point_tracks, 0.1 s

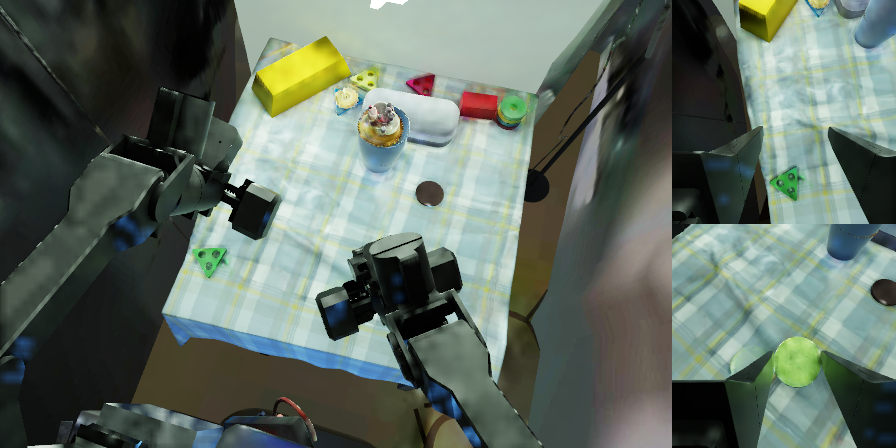R 55 74 715, -21 -23 95, 93 -33 12, 39. L -150 -52 695, 17 -10 98, 89 43 -11, 61. Camera 753, 0 -34 -94
0: (403.0, 308.9, 0.601)
1: (355.5, 282.9, 0.711)
2: (393.7, 268.6, 0.718)
10: (187.5, 188.9, 0.578)
11: (253.3, 198.9, 0.691)
12: (202.3, 173.9, 0.700)

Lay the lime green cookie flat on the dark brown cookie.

0: (432.2, 286.1, 0.606)
1: (389.0, 258.2, 0.718)
2: (421.1, 250.4, 0.722)
10: (172.1, 214.6, 0.596)
11: (234.9, 232.4, 0.709)
12: (185.3, 207.1, 0.720)
